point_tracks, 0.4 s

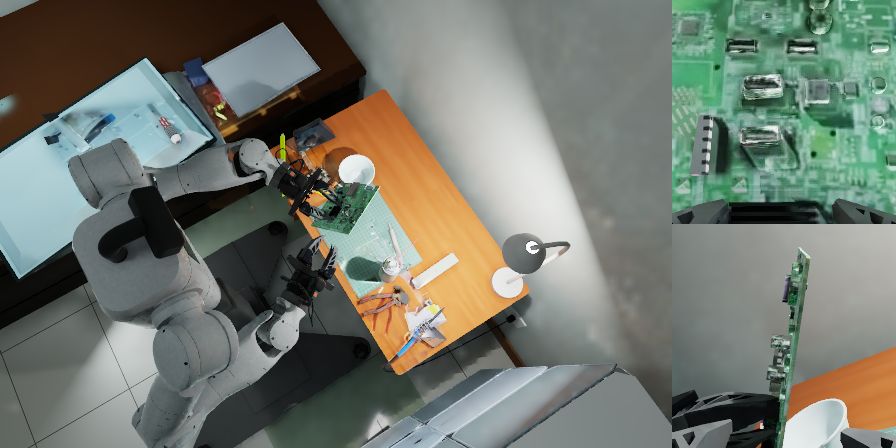R -25 52 1260, 49 -82 29, 70 57 44, 40. L -6 -35 1309, 83 55 7, -52 82 -24, 36. Camera 1393, 0 -30 -95
0: (302.9, 284.0, 1.226)
1: (318.2, 237.7, 1.247)
2: (334.6, 250.5, 1.273)
10: (296.4, 186.1, 1.301)
11: (328.3, 219.5, 1.303)
12: (339.2, 202.6, 1.316)

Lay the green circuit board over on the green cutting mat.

0: (300.9, 279.0, 1.234)
1: (317.2, 233.2, 1.250)
2: (332.9, 245.8, 1.279)
10: (295.0, 186.0, 1.303)
11: (331.3, 212.7, 1.304)
12: (335.1, 206.6, 1.309)
